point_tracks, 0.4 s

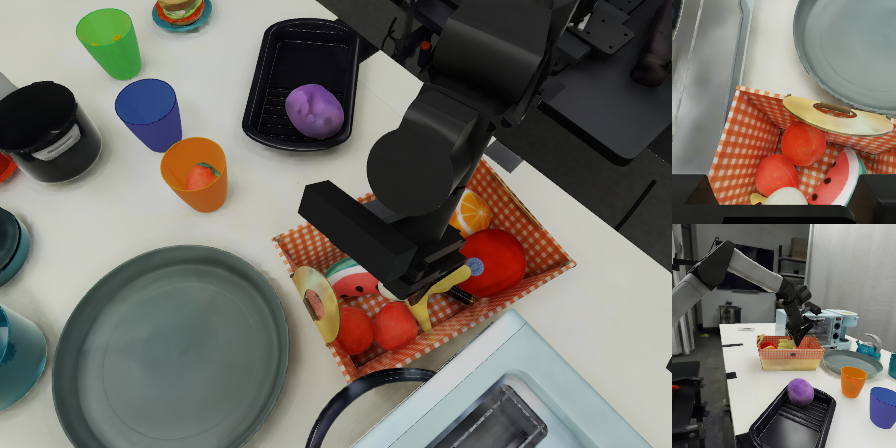R 70 62 491, -28 81 52, -68 -55 48, 36. Camera 556, 1 -46 -89
0: (450.6, 185.6, 0.429)
1: (424.4, 301.1, 0.478)
2: (383.5, 267.8, 0.505)

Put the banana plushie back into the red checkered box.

0: (451.7, 181.7, 0.425)
1: (432.3, 303.8, 0.470)
2: (378.0, 259.8, 0.506)
